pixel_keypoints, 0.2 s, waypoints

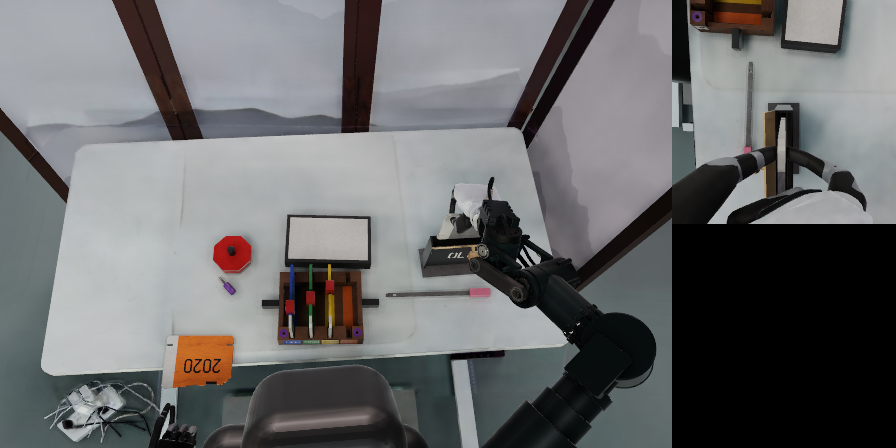R 235 -15 1144, -26 43 86, -7 -90 43, 5, tips -28 137 180, -33 160 188, -34 130 137, -57 132 135, -75 133 133. L -349 385 1184, -17 -89 43, -2 43 90, 30, tips 48 127 182, 54 172 190, 48 129 136, 70 131 131, 89 132 128. Camera 1275, 2 -43 -90

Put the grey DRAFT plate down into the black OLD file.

R641449509614498509612486507t500500500i500500500 L337860500337776502331770497t500501500i500499500l500500500
